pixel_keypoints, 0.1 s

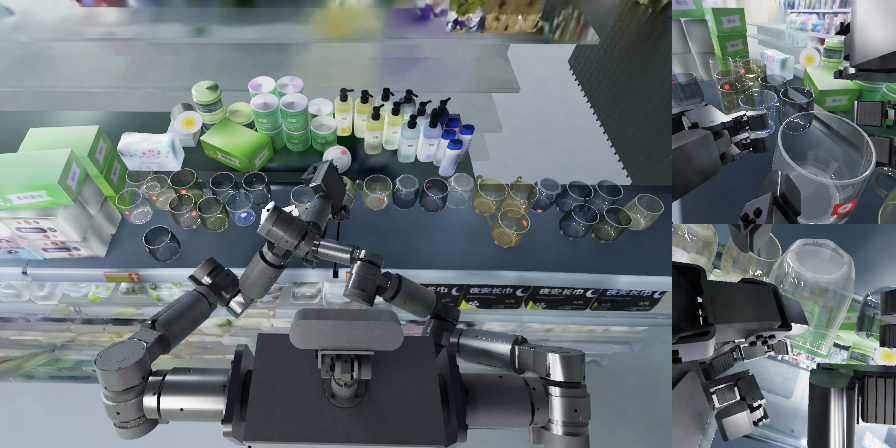R -95 -19 1110, 30 -65 70, 92 39 -3, 111, tips -60 -35 151, -97 -161 147, -72 -181 144, -6 -90 64. L -77 -73 1105, -69 37 62, -1 -87 50, 62, tips -57 76 133, -74 155 130, -43 164 129, -11 105 33. Camera 1013, -1 -57 -82

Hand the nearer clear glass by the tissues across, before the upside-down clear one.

R453520509447463509492493509t500500500i500500500m500501500 L502431498473448492472471505t500499501i500500500r500500499
